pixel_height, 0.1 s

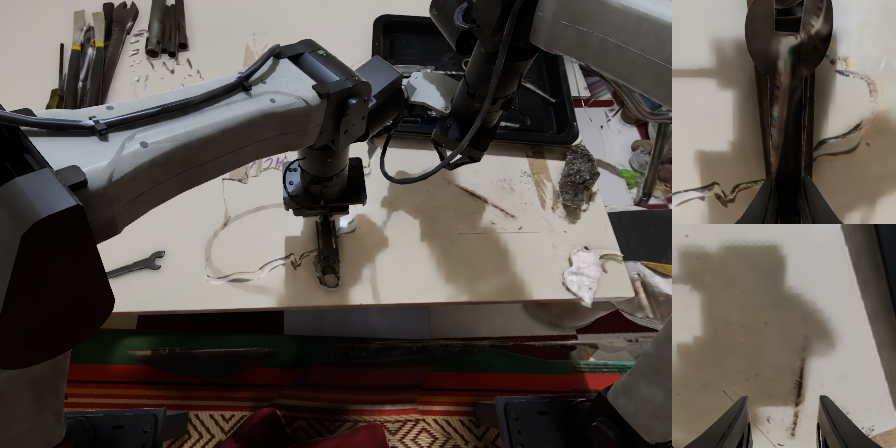R 173 459 306, 1 100 -1, 47 0 88, 34. L -10 503 233, -1 100 -2, 100 1 8, 13. Camera 557, 1 92 39, 100 -1 0

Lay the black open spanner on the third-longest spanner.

R453153099500500500499 L325211055500500500487
